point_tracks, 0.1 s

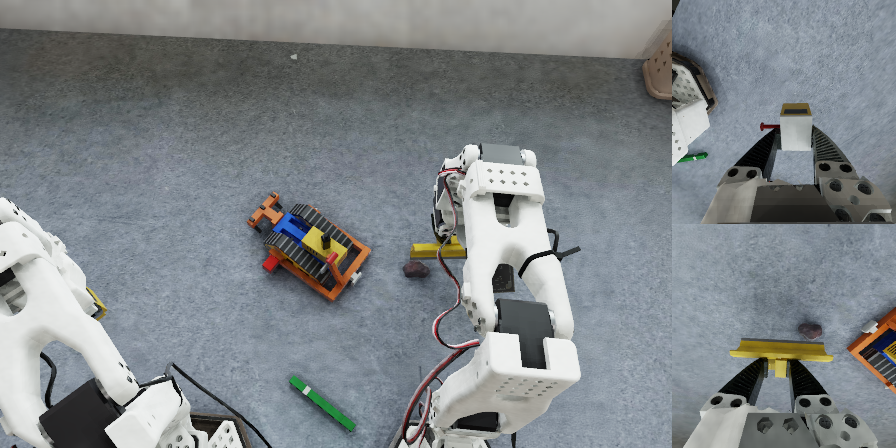R 114 13 540, -2 39 92, -100 2 -3, 9. L -233 66 465, -1 42 91, -70 -65 29, 25. Camera 553, 3 -41 -91
0: (475.3, 183.3, 0.430)
1: (458.3, 235.7, 0.541)
2: (430.5, 236.3, 0.540)
10: (1.3, 246.7, 0.356)
11: (64.2, 280.3, 0.471)
12: (92.1, 314.8, 0.458)

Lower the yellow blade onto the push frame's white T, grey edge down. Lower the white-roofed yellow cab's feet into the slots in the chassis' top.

0: (455.2, 190.4, 0.423)
1: (437.3, 240.9, 0.535)
2: (418.4, 242.5, 0.534)
10: (20.9, 228.4, 0.362)
11: (86.0, 274.3, 0.474)
12: (97.2, 290.1, 0.468)
